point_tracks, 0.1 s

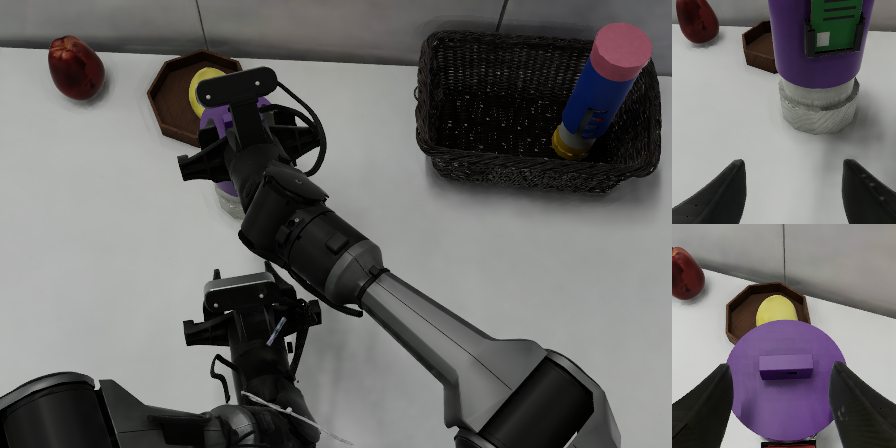R -101 -106 860, -27 -46 85, 95 -27 15, 53. L -102 59 908, -21 -63 75, 98 -15 15, 49. Camera 951, 0 -41 -91
0: (261.6, 169.0, 0.758)
1: (206.3, 132.2, 0.854)
2: (273.4, 114.5, 0.865)
10: (259.3, 358.5, 0.819)
11: (274.9, 272.1, 0.914)
12: (213.0, 282.0, 0.903)

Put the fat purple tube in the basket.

0: (260.5, 167.7, 0.776)
1: (205.2, 130.8, 0.872)
2: (271.9, 112.6, 0.883)
10: (259.3, 358.5, 0.819)
11: (275.0, 272.0, 0.914)
12: (212.5, 282.1, 0.903)
